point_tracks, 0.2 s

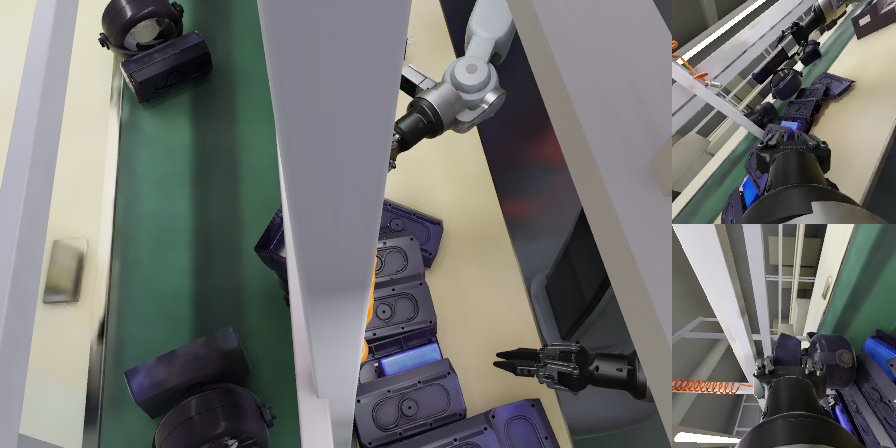R 4 -61 868, -75 59 -30, 0 46 89, 63. L 252 204 868, -91 -1 42, 41 -28 87, 26. Camera 992, 0 -48 -88
0: (395.7, 140.4, 0.904)
1: (338.7, 168.8, 0.831)
2: (338.4, 197.2, 0.905)
10: (589.3, 368.6, 0.817)
11: (504.9, 352.0, 0.888)
12: (500.1, 366.9, 0.848)

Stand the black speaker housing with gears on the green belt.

0: (382.4, 137.8, 0.899)
1: (320.8, 165.7, 0.836)
2: (321.1, 187.5, 0.890)
10: (586.6, 365.5, 0.823)
11: (502.7, 348.3, 0.892)
12: (498.1, 361.1, 0.852)
